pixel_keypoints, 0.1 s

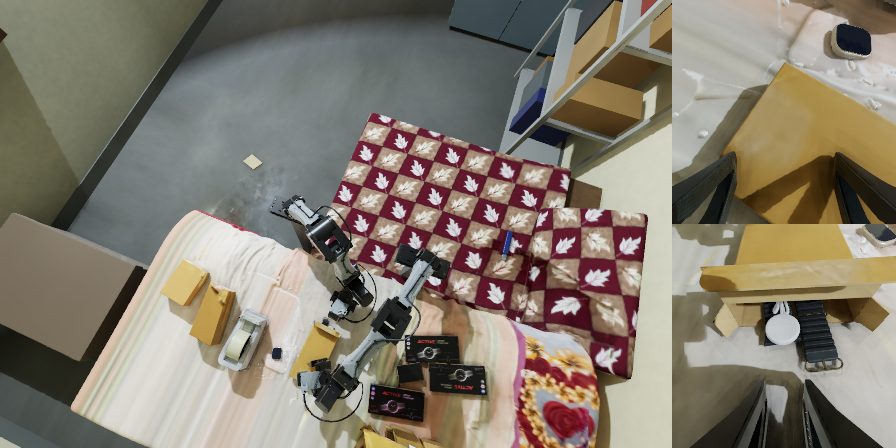R 1 375 1248, -36 86 36, -89 -43 14, 27. L -93 568 1166, -60 24 76, -9 -97 24, 71. Camera 1331, 0 -29 -96

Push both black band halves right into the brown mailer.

R510601507503638508494632505 L494728510476700511477742510
